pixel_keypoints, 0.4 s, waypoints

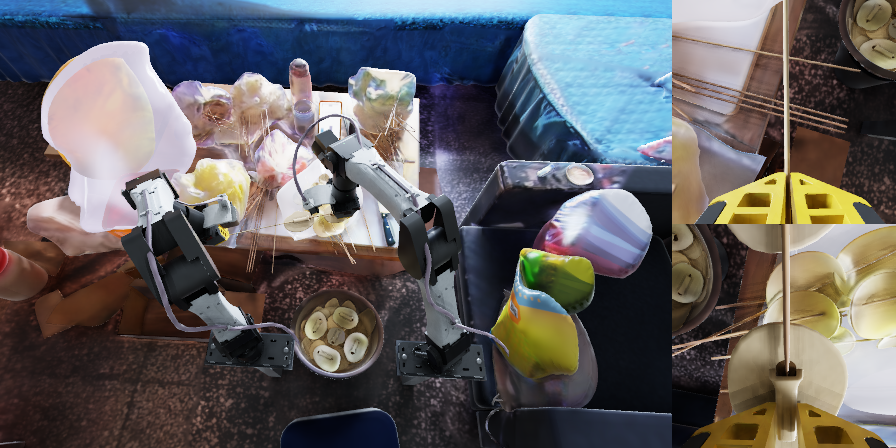R 13 -36 928, -6 45 89, -21 -88 43, 8. L -284 27 906, 49 32 81, 22 85 -47, 1. Camera 1363, 0 -48 -88

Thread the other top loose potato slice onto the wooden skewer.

R506442499504485501503475497 L350493500389519502389513498
